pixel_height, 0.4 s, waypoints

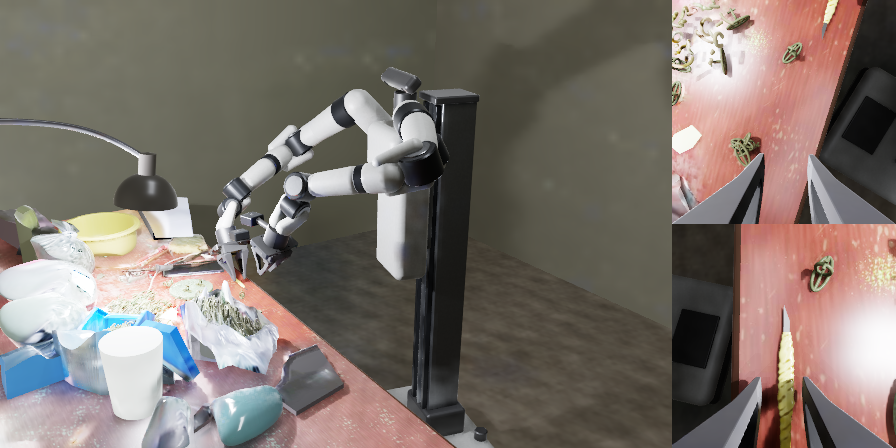R -260 804 1795, 31 81 -50, -86 1 -51, 26. L -172 713 1634, -31 91 29, 68 0 74, 27. Base. Camera 824, 0 34 94, 100 0 0

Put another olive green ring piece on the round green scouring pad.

R231255079500499500501 L266269111500500500501 B500500500
